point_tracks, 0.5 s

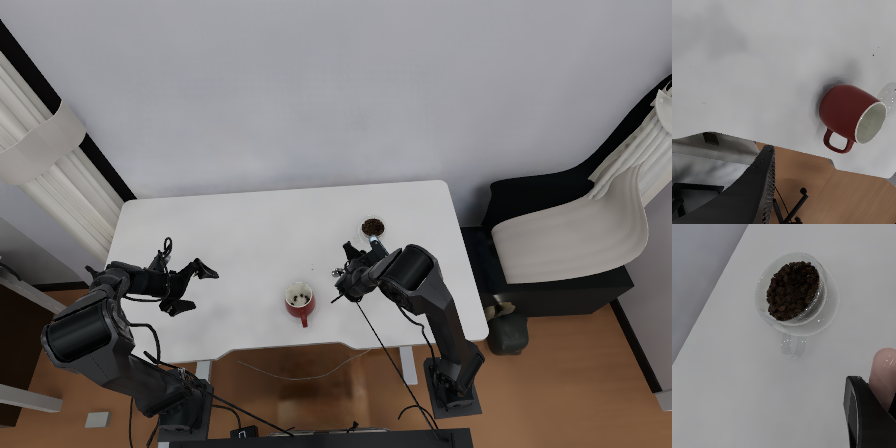R 83 94 1114, 20 -24 95, 58 81 8, 10. L -345 168 991, 53 22 82, 61 -77 -19, 99. Camera 1139, -2 -54 -84
0: (358.8, 271.0, 1.000)
1: (361.8, 252.3, 1.113)
2: (367.7, 260.5, 1.115)
10: (160.4, 284.9, 0.893)
11: (215.1, 272.1, 0.980)
12: (189.9, 306.0, 1.002)

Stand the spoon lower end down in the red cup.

0: (333.6, 270.5, 0.943)
1: (332.4, 245.9, 1.050)
2: (338.5, 249.6, 1.054)
10: (160.4, 284.9, 0.893)
11: (215.3, 271.9, 0.980)
12: (189.8, 306.2, 1.002)
